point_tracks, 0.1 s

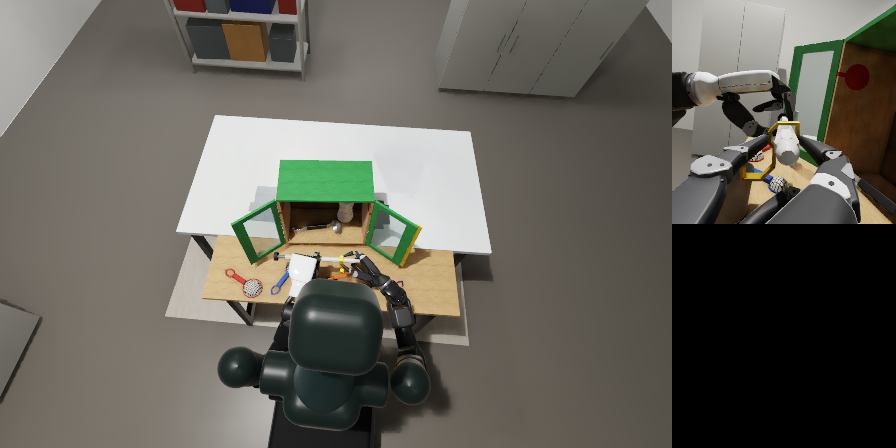R 25 129 1187, -97 -17 -18, 9 -93 34, 27, tips 21 70 204, 17 117 202, 3 69 135, -20 76 137, -43 84 138. L -61 121 1199, 44 -34 83, 3 -92 -39, 15, tips 7 93 183, 9 131 179, 20 97 133, 42 104 129, 65 111 125. Camera 1277, 2 -49 -87
0: (375.6, 265.6, 1.209)
1: (342.6, 267.3, 1.179)
2: (343.8, 254.4, 1.195)
3: (0.021, 0.070, 0.204)
4: (0.017, 0.117, 0.202)
5: (0.003, 0.069, 0.135)
6: (-0.020, 0.076, 0.137)
7: (-0.043, 0.084, 0.138)
10: (301.1, 273.6, 1.099)
11: (318.8, 253.7, 1.192)
12: (318.7, 262.3, 1.206)
13: (0.007, 0.093, 0.183)
14: (0.009, 0.131, 0.179)
15: (0.020, 0.097, 0.133)
16: (0.042, 0.104, 0.129)
17: (0.065, 0.111, 0.125)

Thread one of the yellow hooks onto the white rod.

0: (370.0, 264.6, 1.210)
1: (337.2, 263.1, 1.184)
2: (337.7, 257.4, 1.191)
10: (301.1, 273.7, 1.099)
11: (318.8, 255.5, 1.195)
12: (318.8, 260.5, 1.203)
